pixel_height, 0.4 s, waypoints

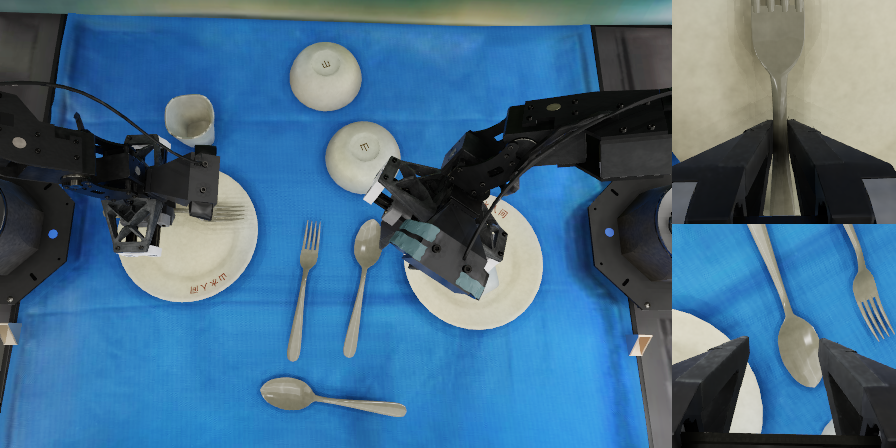R 89 534 95, -38 87 -32, -84 -18 51, 38. L -224 636 173, 12 99 2, 0 2 -100, 6. Camera 678, 2 97 24, 100 -2 0

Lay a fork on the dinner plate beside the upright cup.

R379258117487473490501 L166213034499499504494
